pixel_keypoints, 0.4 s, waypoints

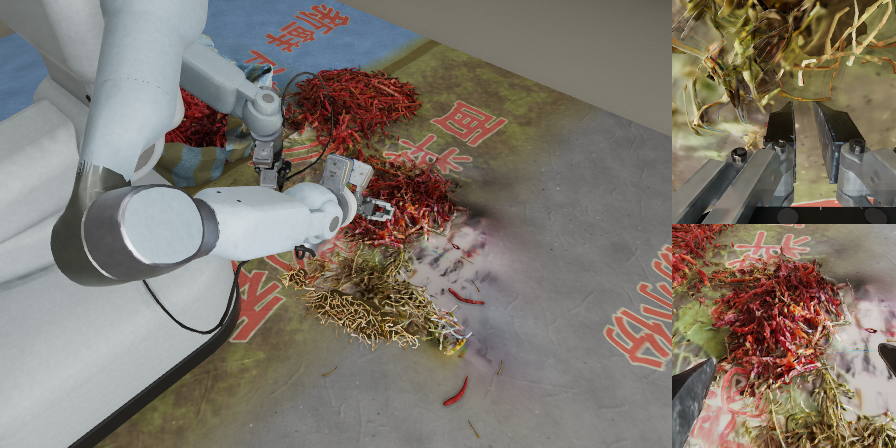R 71 -53 1116, 39 -11 91, 88 34 -33, 101. L -158 -92 1450, 2 53 85, -100 -4 5, 14. Camera 990, 0 -70 -72

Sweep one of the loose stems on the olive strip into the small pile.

L435414492433456492448457492
